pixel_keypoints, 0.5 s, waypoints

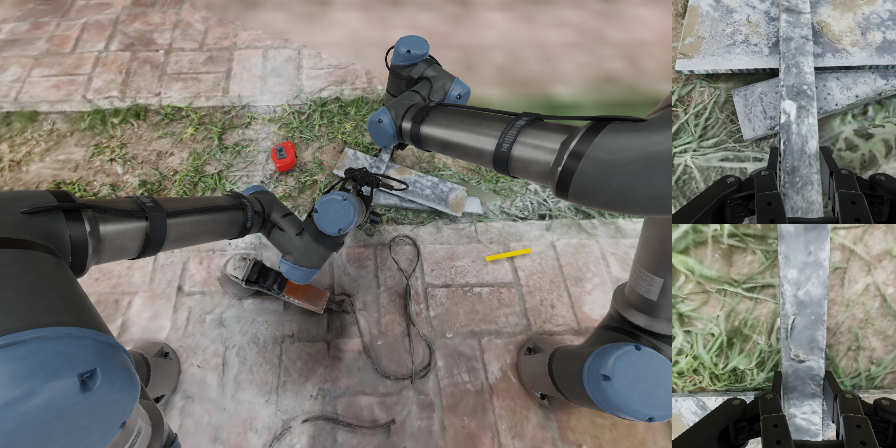R 159 -229 865, 0 46 89, 91 37 -19, 34. L 66 -41 776, 22 -8 97, 92 36 -18, 34. Camera 743, -2 -40 -92

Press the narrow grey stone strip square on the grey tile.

R557347508548390503553394511 L518482504527481508521478500
